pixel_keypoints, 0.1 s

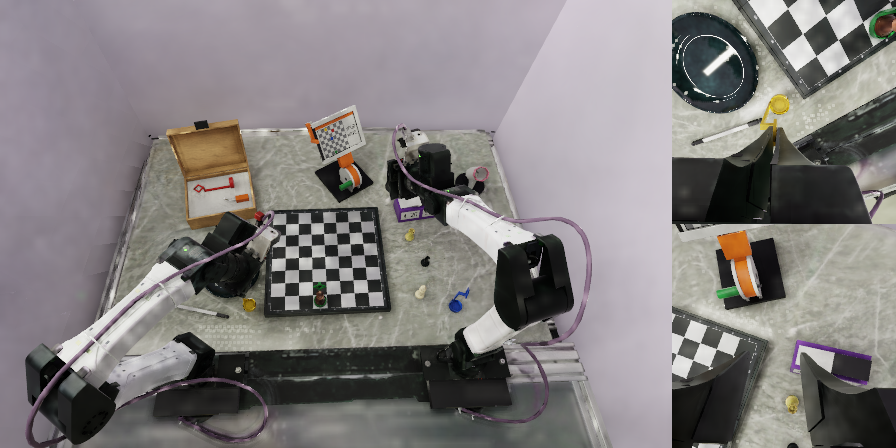R 161 -111 993, -33 -39 86, 93 -29 23, 52. L -204 138 862, 19 19 96, 83 49 -26, 3. Camera 953, 2 -52 -86

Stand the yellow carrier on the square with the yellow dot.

R586460500548443499575430501 L393550511423563507419557506
